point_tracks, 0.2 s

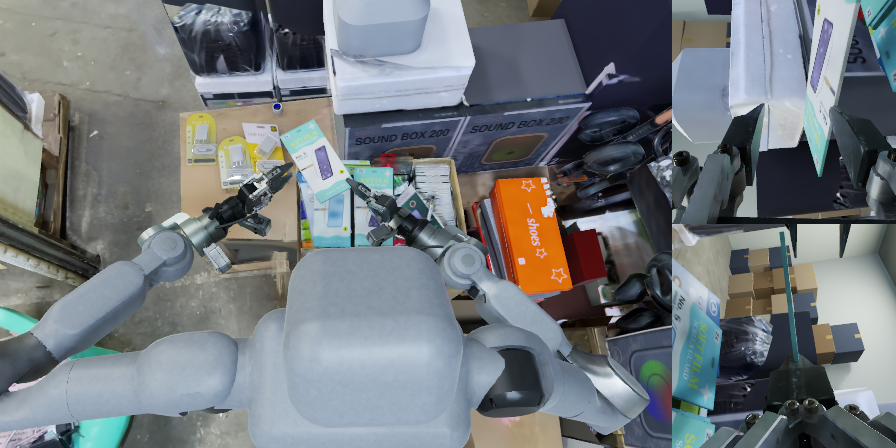R 28 -92 1032, -77 -61 20, 0 -32 -95, 3. L -100 -110 999, 75 -58 32, -10 38 92, 45. Camera 1316, 0 -32 -95
0: (393.0, 214.8, 1.007)
1: (348.8, 183.5, 1.042)
2: (349.1, 179.2, 1.021)
10: (241.7, 204.0, 0.961)
11: (288.2, 178.7, 1.029)
12: (288.5, 163.9, 0.970)

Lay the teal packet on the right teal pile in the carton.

0: (393.0, 214.9, 1.007)
1: (348.8, 183.3, 1.041)
2: (349.0, 179.5, 1.022)
10: (246.6, 213.2, 1.007)
11: (291.0, 183.9, 1.063)
12: (288.6, 171.9, 1.003)
